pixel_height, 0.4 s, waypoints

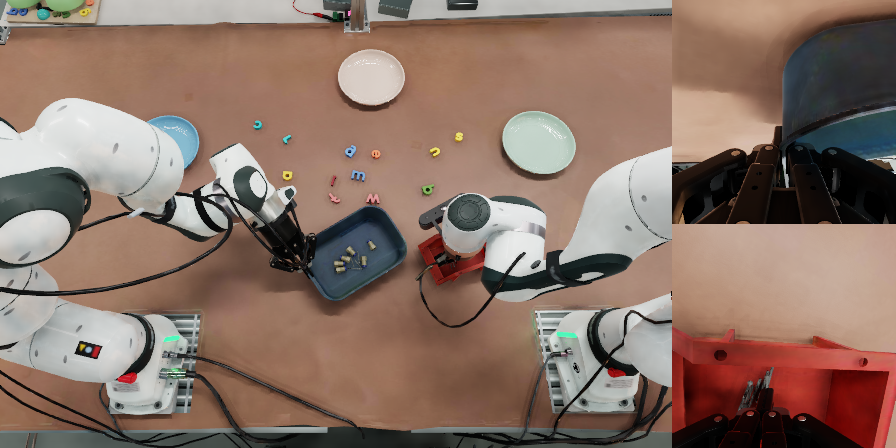R 290 1002 260, 21 98 4, 88 -21 44, 1. L -85 975 212, 46 66 -59, 85 -14 50, 5. Camera 1034, -2 94 33, 100 2 0

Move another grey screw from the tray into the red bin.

R459255028502501501499 L309273059500500500495
